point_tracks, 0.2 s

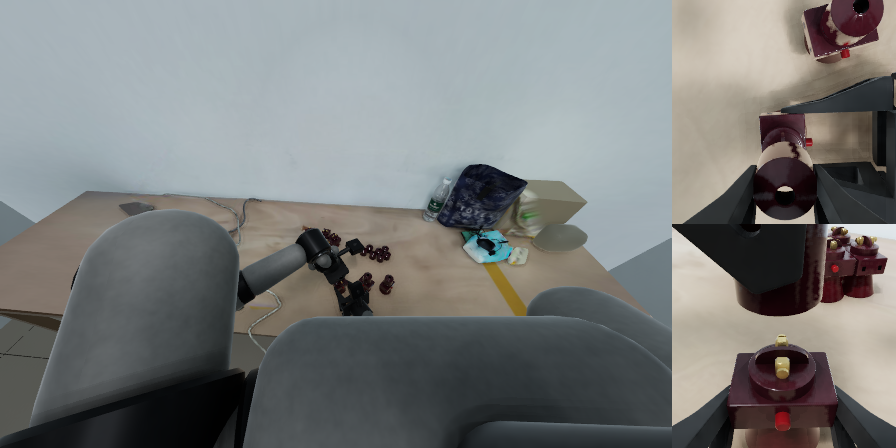R 21 223 709, -52 -48 71, 85 -37 37, 47. L 12 165 659, 30 53 79, 49 63 -61, 28. Base. Camera 702, 0 -69 -72
0: (362.6, 313.4, 0.625)
1: (333.9, 291.3, 0.697)
2: (349.6, 282.0, 0.722)
10: (327.3, 259.8, 0.564)
11: (343.2, 279.6, 0.644)
12: (335.9, 268.4, 0.673)
base: (0.000, 0.000, 0.000)

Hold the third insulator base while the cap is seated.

0: (362.6, 313.5, 0.625)
1: (334.7, 290.8, 0.698)
2: (348.9, 282.6, 0.721)
10: (327.3, 260.2, 0.564)
11: (342.7, 279.3, 0.646)
12: (336.4, 269.4, 0.672)
